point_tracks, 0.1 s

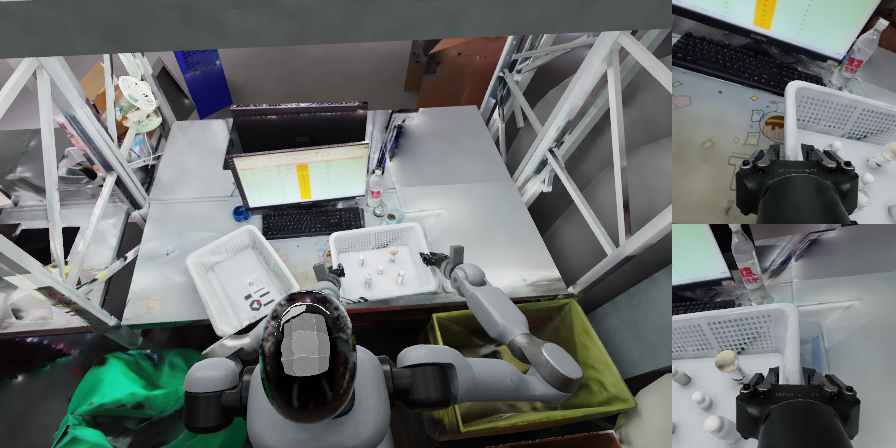R 355 117 1400, -22 -19 96, 98 -3 22, 34. L -1 162 1370, 12 -22 97, 94 -29 -18, 32. Camera 1316, 0 -57 -82
0: (439.9, 262.2, 1.285)
1: (418.6, 253.5, 1.394)
2: (430.9, 252.9, 1.406)
10: (331.7, 276.7, 1.253)
11: (341.9, 263.7, 1.365)
12: (329.5, 267.2, 1.374)

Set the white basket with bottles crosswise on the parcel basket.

0: (439.9, 262.2, 1.285)
1: (422.5, 253.3, 1.398)
2: (427.1, 253.1, 1.402)
10: (331.8, 276.6, 1.253)
11: (338.2, 264.7, 1.367)
12: (333.4, 266.1, 1.371)
